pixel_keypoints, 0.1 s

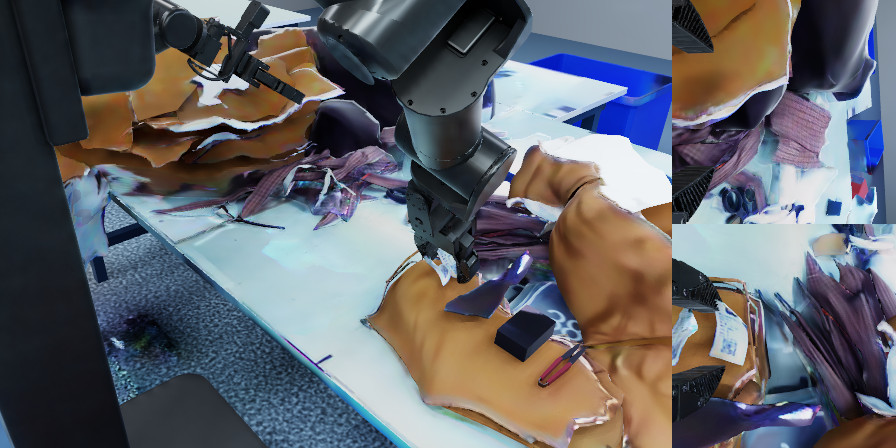R 182 67 979, 20 52 83, 72 50 -49, 54. L -96 -297 1377, 69 29 67, 53 44 -73, 105. Camera 657, 0 -86 -51

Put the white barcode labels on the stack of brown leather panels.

R609512500604560490621576510
